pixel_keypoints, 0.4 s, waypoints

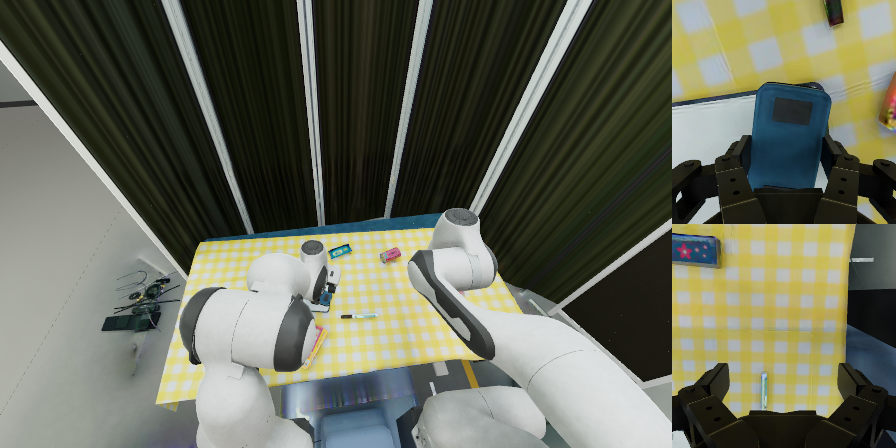R 293 199 843, 5 66 75, 9 74 -66, 85. L -68 283 1084, 2 65 76, -23 75 -63, 52. Camera 1071, -2 -66 -75

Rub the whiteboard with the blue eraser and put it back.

L477567535478595543480585520
